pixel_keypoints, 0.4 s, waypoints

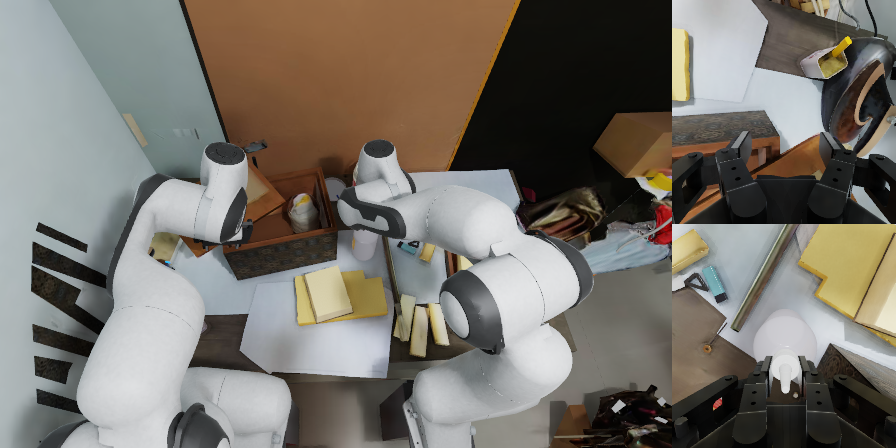R 93 -5 1142, -1 51 86, -79 52 -32, 23. L -283 50 940, -26 54 80, -94 4 -34, 62. Camera 1165, 1 -51 -86

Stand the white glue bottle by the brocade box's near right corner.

R533464501540487506520507496 L388490500368532499405529501
